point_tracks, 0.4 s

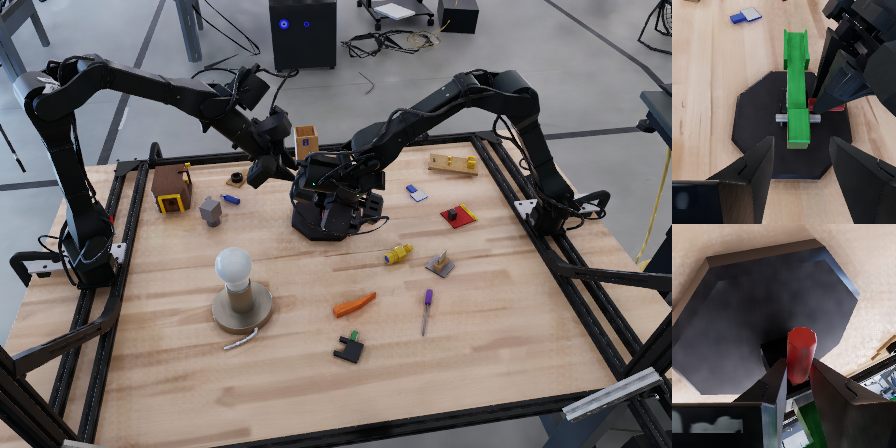R -18 -39 1012, -33 24 91, -92 -29 -26, 14. L -92 -109 987, 70 53 48, -2 68 -73, 34. Camera 726, 0 -73 -69
0: (347.0, 189.2, 0.902)
1: (334.8, 208.4, 1.016)
2: (320.3, 203.8, 1.008)
10: (247.4, 136.9, 0.929)
11: (291.2, 180.2, 0.967)
12: (293.5, 164.7, 1.006)

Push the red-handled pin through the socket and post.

0: (347.0, 188.7, 0.903)
1: (333.7, 207.6, 1.017)
2: (321.6, 203.7, 1.009)
10: (244.0, 134.1, 0.925)
11: (288.1, 177.7, 0.962)
12: (290.5, 162.0, 1.002)
